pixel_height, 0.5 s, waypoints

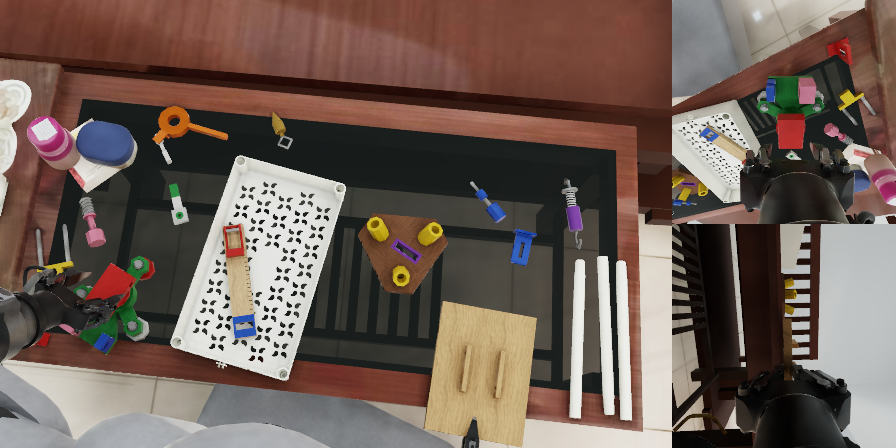R 210 1187 36, 18 -1 98, 0 -100 -1, 12. L -340 1072 227, 27 87 42, -85 1 52, 60. Camera 1193, 0 96 29, 100 0 0

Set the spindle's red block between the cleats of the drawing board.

R474424006500500500516 L103286121500500500499
